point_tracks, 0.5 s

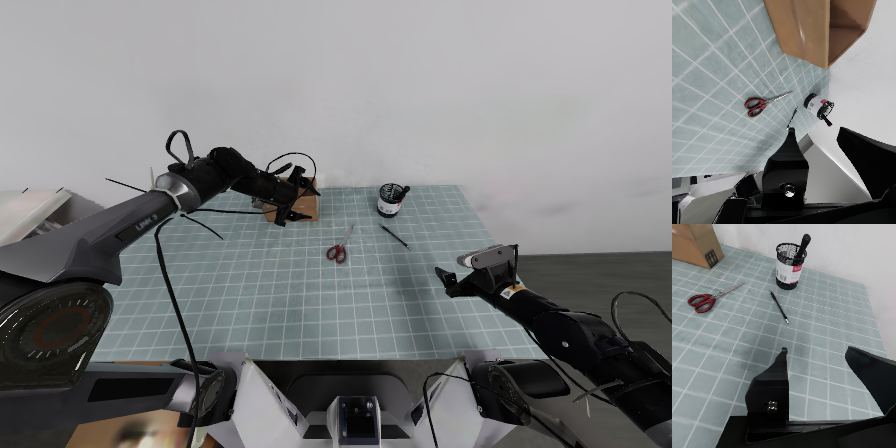R 293 105 472, -11 -19 97, 95 -29 6, 75. L -67 -51 505, 60 21 77, 35 -94 -2, 56. Camera 564, -2 -61 -79
0: (501.9, 293.4, 0.355)
1: (437.3, 272.8, 0.469)
2: (472.9, 261.0, 0.475)
10: (271.5, 188.9, 0.413)
11: (315.7, 191.2, 0.504)
12: (305.7, 218.2, 0.506)

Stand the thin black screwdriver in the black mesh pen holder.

0: (476.1, 258.0, 0.395)
1: (424.3, 258.1, 0.507)
2: (447.4, 245.5, 0.520)
10: (247.3, 200.6, 0.387)
11: (295.9, 203.8, 0.488)
12: (277.6, 230.4, 0.493)
